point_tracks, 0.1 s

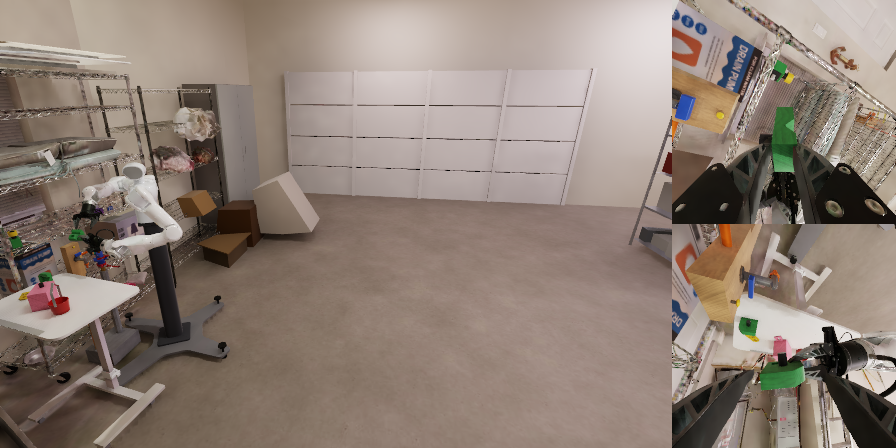R -1571 21 2171, 11 87 -47, 99 -7 11, 83. L -1538 78 2112, -95 -29 6, 15 -64 -75, 24. Camera 1026, 0 -94 -35
0: (87.1, 210.8, 2.228)
1: (73.9, 228.0, 2.166)
2: (91.7, 226.8, 2.177)
10: (99.3, 242.8, 2.104)
11: (79.7, 234.6, 2.095)
12: (82.6, 239.1, 2.128)

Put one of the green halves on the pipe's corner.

0: (86.1, 210.1, 2.217)
1: (72.7, 227.3, 2.155)
2: (91.0, 226.6, 2.170)
10: (99.3, 242.8, 2.104)
11: (80.5, 235.9, 2.104)
12: (81.8, 237.9, 2.119)
